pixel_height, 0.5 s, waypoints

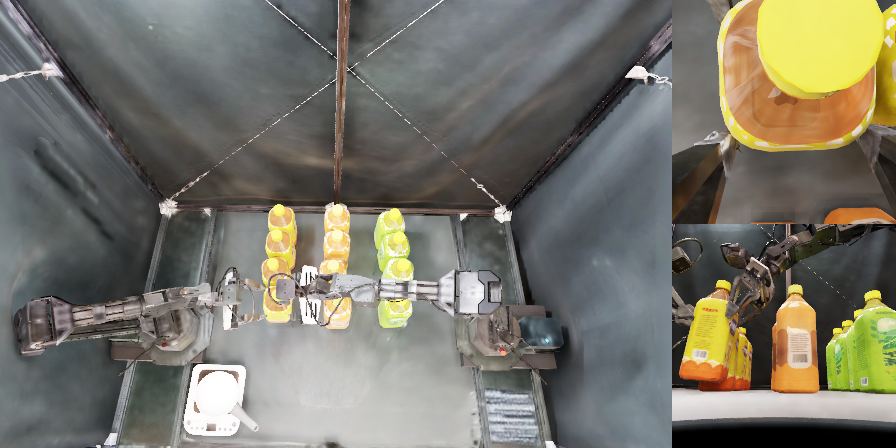R -108 1097 279, -60 80 3, -1 -5 100, 68. L -186 1107 276, 86 50 6, -5 -4 100, 67. Camera 1251, 2 90 43, 100 -2 0

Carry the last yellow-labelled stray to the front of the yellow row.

R290304138498501502484 L266306121497501502485
